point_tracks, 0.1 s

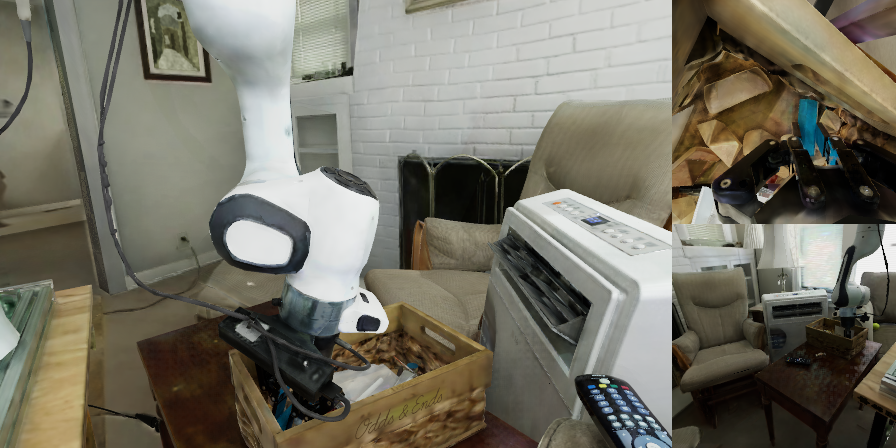R -69 265 561, -24 91 33, -83 -37 42, 23. Camera 425, -6 -97 -24
0: (304.1, 347.5, 0.521)
1: (297.3, 428.3, 0.552)
2: (272.8, 410.2, 0.570)

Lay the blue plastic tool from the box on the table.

0: (311.6, 319.5, 0.511)
1: (297.4, 399.2, 0.546)
2: (285.6, 391.0, 0.554)
